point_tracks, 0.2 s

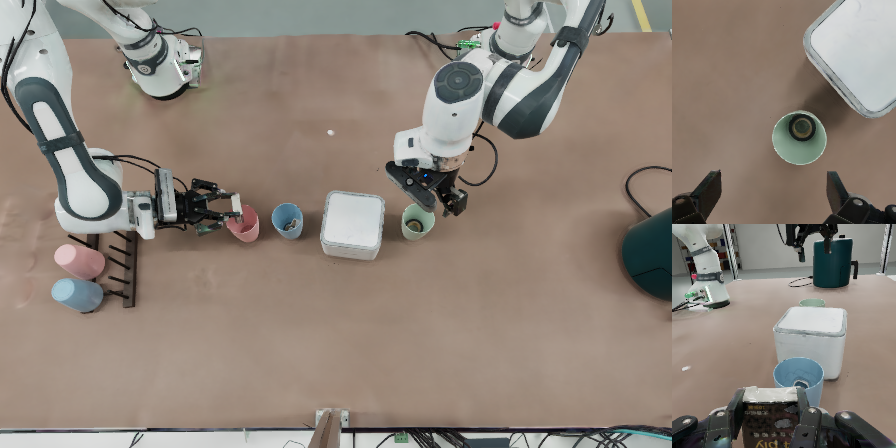R -247 -44 966, 91 -7 40, 20 93 -30, 43. L 213 -52 891, 11 44 89, -65 -65 40, 84. Camera 1054, -2 -35 -94
0: (180.7, 208.8, 0.918)
1: (232.1, 194.1, 0.975)
2: (235.4, 217.9, 0.956)
10: (437.7, 170.4, 0.784)
11: (414.5, 186.4, 0.912)
12: (449.3, 215.7, 0.870)

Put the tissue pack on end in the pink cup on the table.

0: (185.4, 215.5, 0.941)
1: (236.2, 209.0, 0.995)
2: (237.4, 217.5, 0.988)
10: (437.7, 170.3, 0.784)
11: (414.5, 186.4, 0.912)
12: (449.3, 215.7, 0.869)
